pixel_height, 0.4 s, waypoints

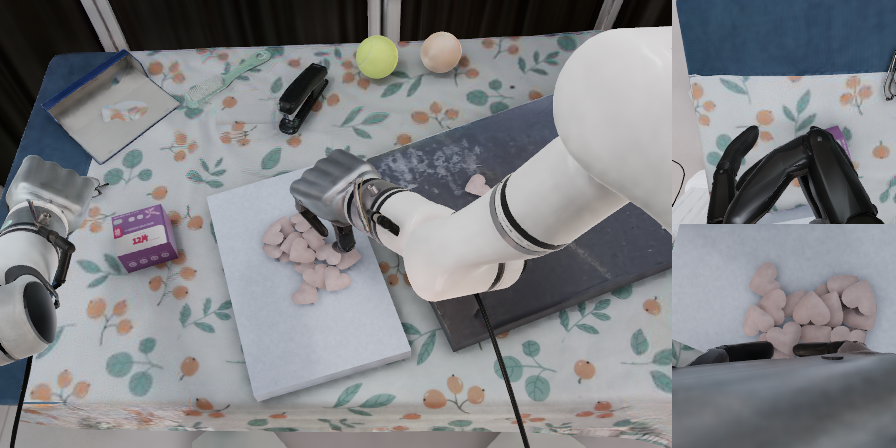R -57 673 374, -17 95 -25, -63 9 77, 16, tips -11 99 115, -24 116 137, -27 82 85, -45 82 84, -55 84 62. L -387 635 366, -12 99 -13, 6 13 99, 50, tips 31 88 123, 48 129 135, 39 81 78, 58 80 75, 65 81 53. Camera 740, -6 86 51, 100 7 0

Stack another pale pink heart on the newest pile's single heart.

R319258066511463499524t498497506i500508503m500500500 L058240105500500500506t500500500i500500500
